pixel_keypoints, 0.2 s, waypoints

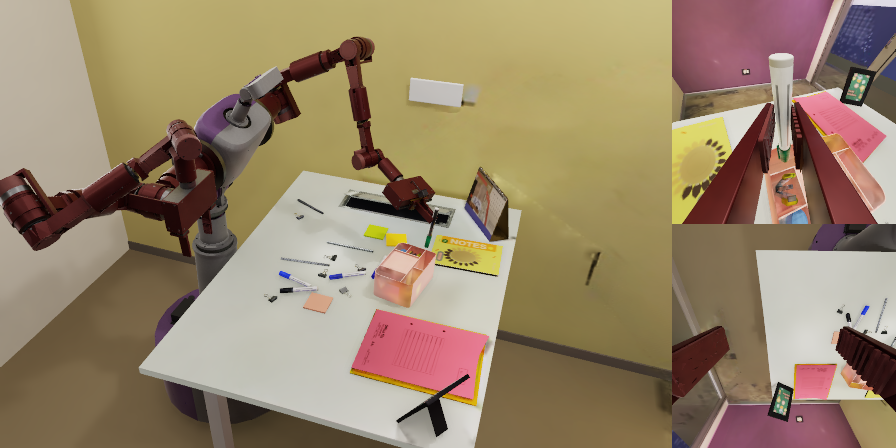R -344 40 1470, 0 82 57, 34 -54 77, 92. L 304 -20 1892, 55 71 -43, -75 20 -63, 13. Camera 1279, 0 -83 -56

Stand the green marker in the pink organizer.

R356463500351543500374506500 L573462508593501509598499506
